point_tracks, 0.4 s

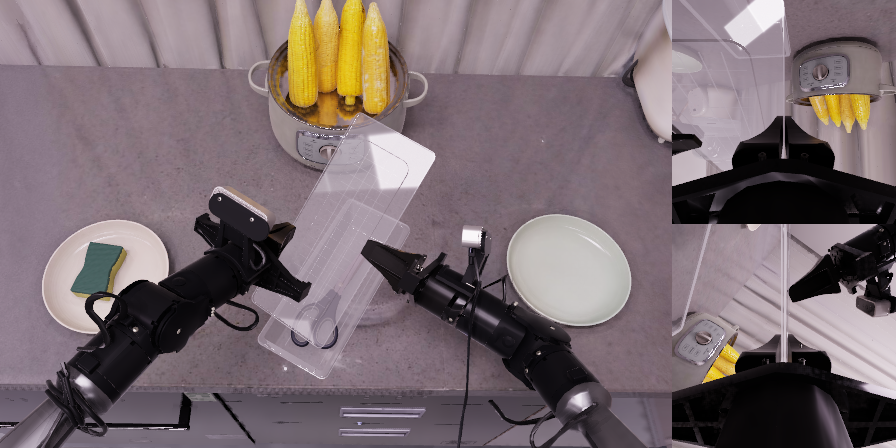R 48 34 710, -81 -49 32, -33 -7 -94, 5. L -67 13 731, 50 -37 78, -81 -51 28, 1. Camera 856, 1 -49 -87
0: (458.4, 302.0, 0.673)
1: (376.9, 251.6, 0.722)
2: (371.7, 251.1, 0.699)
10: (223.7, 274.0, 0.636)
11: (278.2, 229.5, 0.734)
12: (291.0, 237.9, 0.728)

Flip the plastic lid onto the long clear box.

0: (459.0, 301.9, 0.672)
1: (376.9, 251.2, 0.719)
2: (372.8, 250.9, 0.700)
10: (224.3, 274.9, 0.637)
11: (273.2, 227.1, 0.737)
12: (296.3, 242.3, 0.727)
